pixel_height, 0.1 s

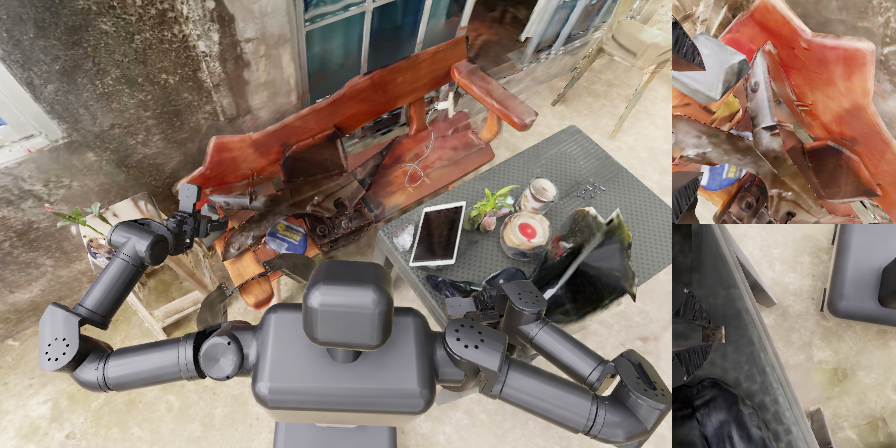R 422 1169 320, -2 100 -2, -13 1 99, 13. L -364 1048 609, 13 73 67, 97 3 -23, 80. Camera 1223, 1 87 49, 100 -1 0

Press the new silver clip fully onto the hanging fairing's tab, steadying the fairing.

R468314109500494510487 L223215203493533504481
